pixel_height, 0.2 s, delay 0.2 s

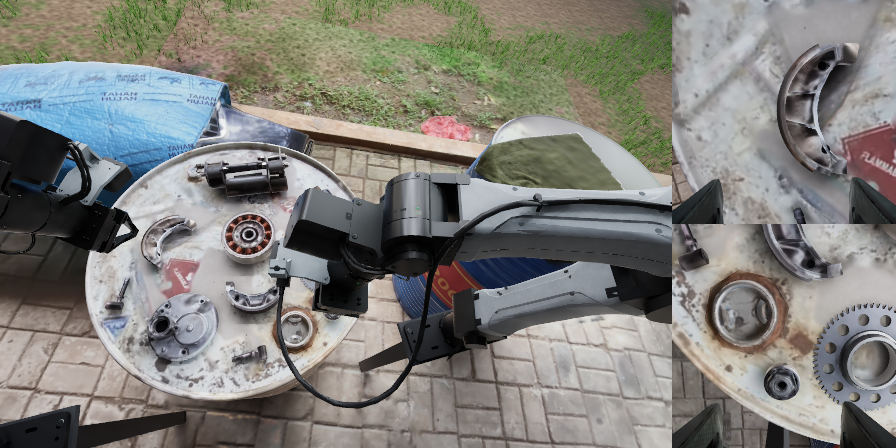R 39 468 144, -26 97 0, 6 1 100, 55. L -315 496 250, 13 92 37, 94 0 -34, 60. Camera 613, 11 87 49, 99 -12 0

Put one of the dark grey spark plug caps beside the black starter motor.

R293318122501474498494 L122228106499501501499
